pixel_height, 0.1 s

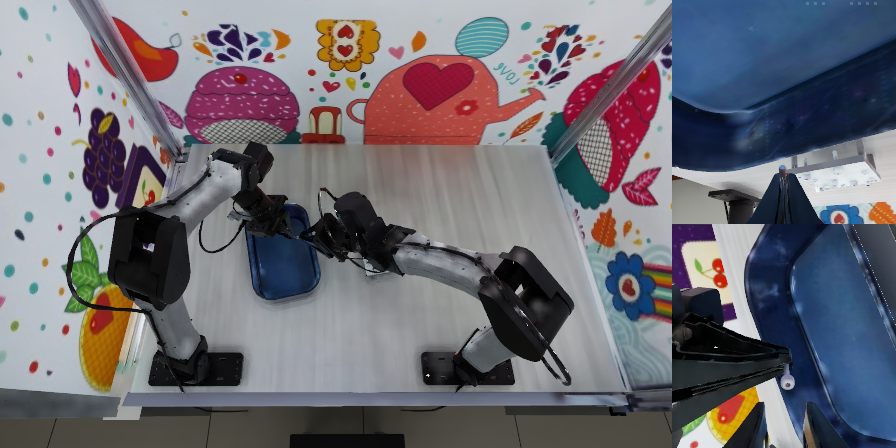R -58 765 359, -76 58 29, 54 81 -22, 20. L -107 792 378, 48 85 -20, 38 1 93, 2. Camera 901, 1 89 46, 100 -1 0

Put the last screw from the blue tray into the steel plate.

R305238129501499500501 L288235109500500500498
